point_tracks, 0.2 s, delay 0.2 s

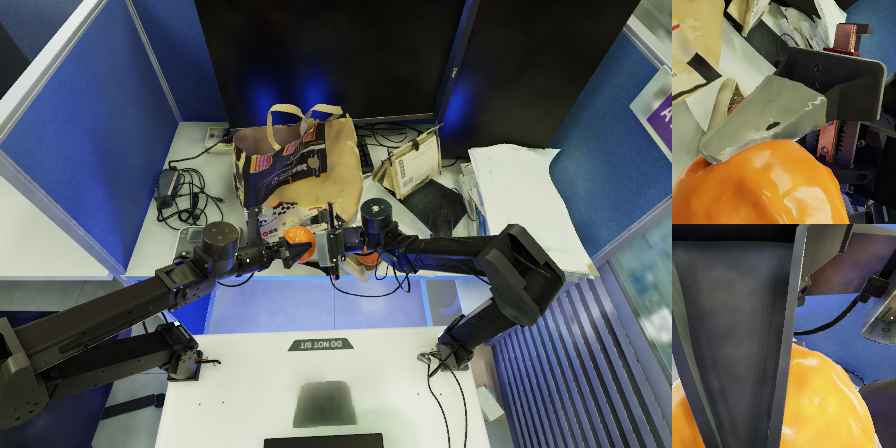R -80 43 765, -99 10 8, -10 -99 -6, 73. L -82 48 756, 80 -21 56, 56 -6 -82, 70. Camera 838, 2 -56 -83
0: (353.9, 238.7, 0.755)
1: (301.5, 264.8, 0.768)
2: (296.8, 222.6, 0.762)
10: (245.4, 261.2, 0.689)
11: (308.4, 246.1, 0.719)
12: (288.6, 246.2, 0.793)

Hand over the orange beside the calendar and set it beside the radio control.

0: (353.7, 238.9, 0.754)
1: (301.5, 268.2, 0.768)
2: (296.2, 219.6, 0.761)
10: (245.3, 261.0, 0.688)
11: (303.7, 246.0, 0.734)
12: (293.2, 246.1, 0.774)
